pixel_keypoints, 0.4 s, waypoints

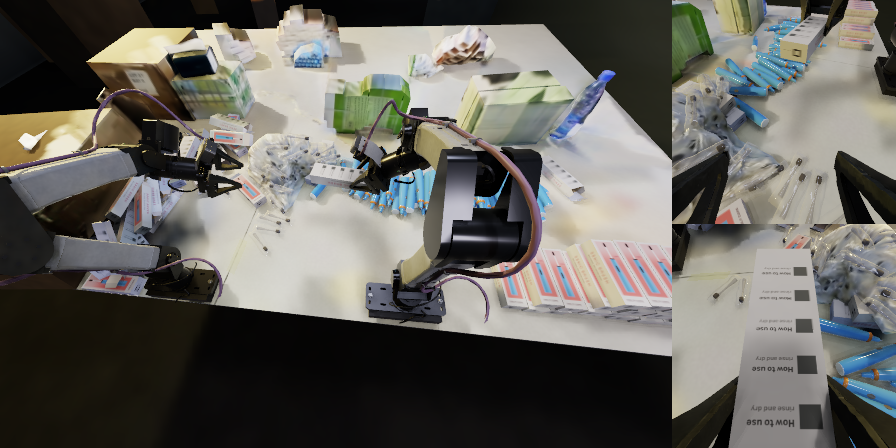R 56 -122 613, -74 17 65, 25 -82 51, 49. L -270 -135 620, 93 5 37, 17 83 -54, 73. Camera 656, -5 -53 -85

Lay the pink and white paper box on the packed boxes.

R635441377579457440590434420 L352418498401447493404408501
